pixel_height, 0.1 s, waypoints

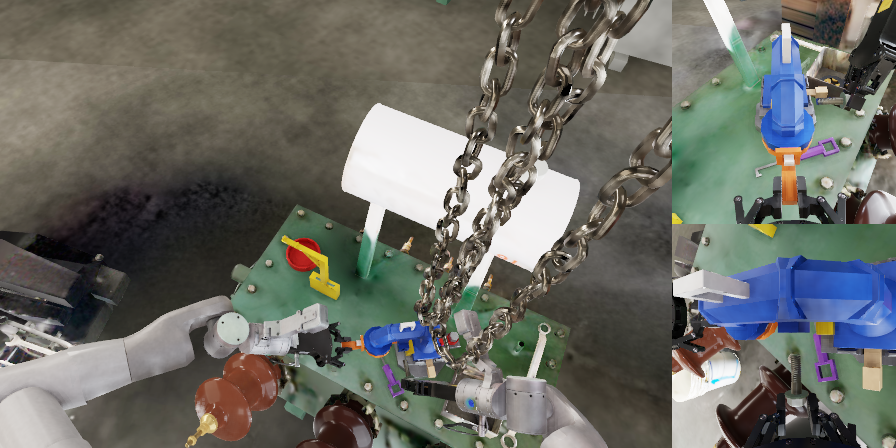R 152 986 220, -58 76 30, 81 58 11, 20. L 18 981 298, 86 51 9, 11 -1 -99, 14. Camera 1107, 0 86 52, 100 0 0

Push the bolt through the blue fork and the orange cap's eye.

R412378124501501502480 L344346124500500497486
